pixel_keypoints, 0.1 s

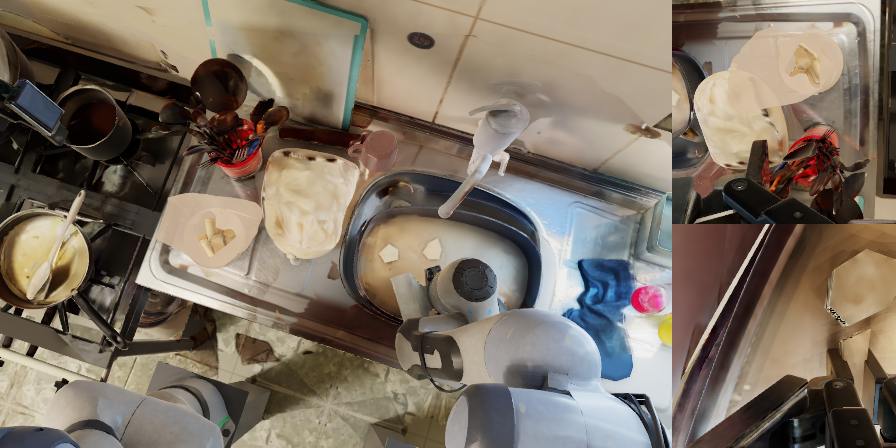R 211 163 1233, -1 22 97, -29 -93 21, 11. L -370 -113 718, 19 38 91, -93 -24 30, 88. Camera 1368, 0 -23 -97

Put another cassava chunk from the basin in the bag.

R613601440603619446600605445 L134275500168351500236376500
